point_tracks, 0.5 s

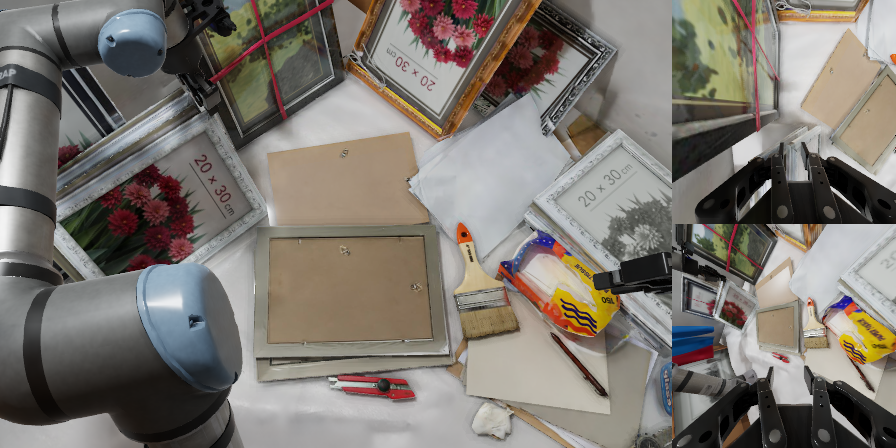R 366 80 683, -66 24 71, 75 22 62, 50. L -230 -215 913, 14 43 89, 65 64 -41, 30. Camera 972, 0 -38 -93
0: (716.9, 267.2, 0.598)
1: (598.8, 279.8, 0.661)
2: (620.8, 287.3, 0.705)
10: (179.3, 54.9, 0.806)
11: (214.9, 111.4, 0.902)
12: (199.6, 96.3, 0.923)

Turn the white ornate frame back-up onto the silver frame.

0: (716.9, 267.3, 0.598)
1: (598.8, 280.0, 0.661)
2: (620.7, 287.4, 0.705)
10: (192.2, 74.1, 0.821)
11: (226.2, 127.3, 0.918)
12: (210.7, 112.2, 0.938)
